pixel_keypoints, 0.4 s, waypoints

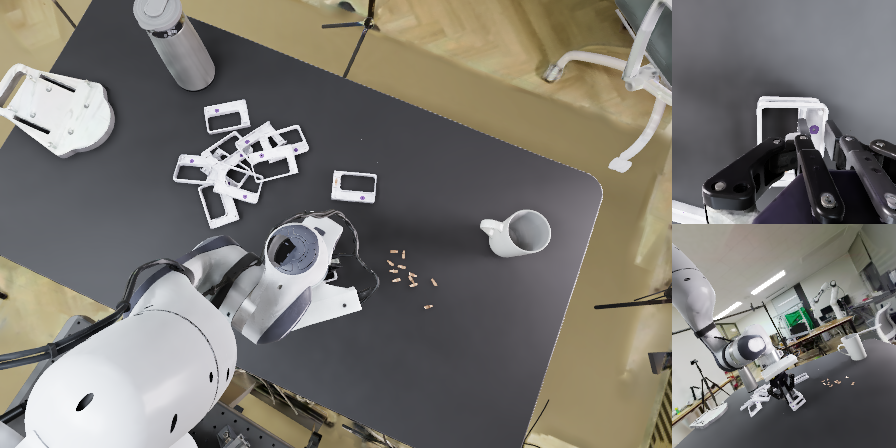R -56 103 923, 0 20 98, -96 26 -5, 21. Camera 964, 0 -20 -98

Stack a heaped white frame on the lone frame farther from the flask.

R470565511479572509470576510
